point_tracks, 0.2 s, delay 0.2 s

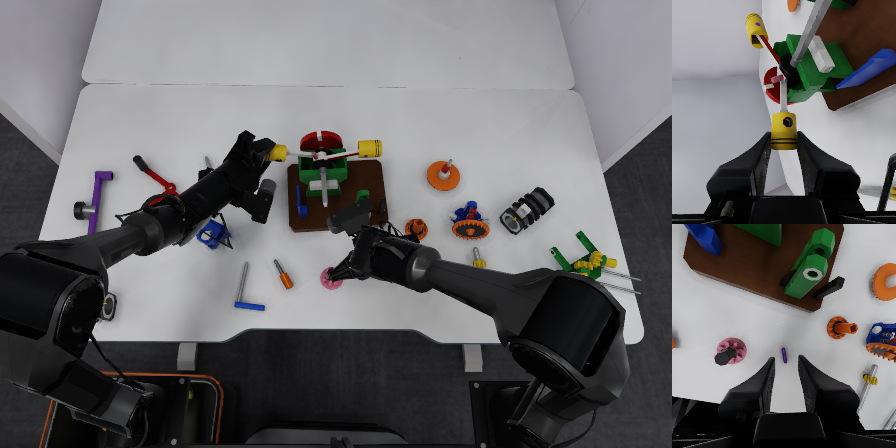R 70 65 825, 8 12 99, 91 -41 -3, 30. L -128 -130 802, 49 -57 65, -28 61 74, 32. Camera 849, 2 -39 -92
0: (373.7, 255.7, 0.707)
1: (361.3, 264.1, 0.826)
2: (385.6, 253.2, 0.825)
10: (222.3, 186.9, 0.724)
11: (263.6, 162.8, 0.821)
12: (268.3, 142.3, 0.783)

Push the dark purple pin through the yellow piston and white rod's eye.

0: (382.6, 254.7, 0.720)
1: (366.7, 272.8, 0.834)
2: (390.5, 260.7, 0.838)
10: (222.1, 186.9, 0.724)
11: (264.9, 156.8, 0.810)
12: (266.8, 148.8, 0.795)
